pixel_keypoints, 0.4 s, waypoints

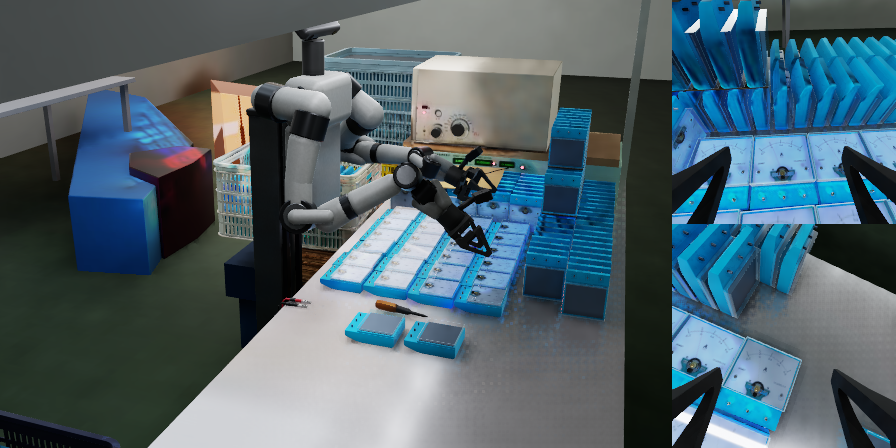R 353 57 1813, 73 67 14, 2 19 -98, 89. L 447 -88 2194, 85 47 -23, -40 31 -86, 89. Base. Camera 835, 0 -94 -34

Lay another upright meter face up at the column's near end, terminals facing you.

R665469533694510531688541537 L616427500648463500656447500 B500500500
